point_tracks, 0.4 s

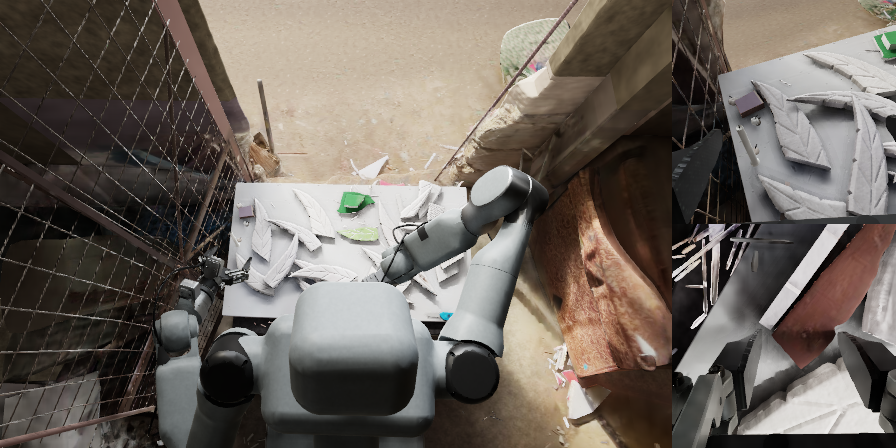R 102 238 1360, -20 43 88, -53 -80 27, 52. L -287 79 1211, 27 -55 79, 95 28 -12, 100. Camera 1389, -1 -31 -95
0: (378.7, 287.5, 1.254)
1: (374.3, 308.4, 1.350)
2: (361.7, 289.2, 1.370)
10: (213.8, 279.4, 1.116)
11: (254.4, 258.0, 1.204)
12: (215.3, 245.6, 1.219)

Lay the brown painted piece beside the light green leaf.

0: (378.4, 287.3, 1.256)
1: (373.6, 307.5, 1.353)
2: (361.9, 289.6, 1.371)
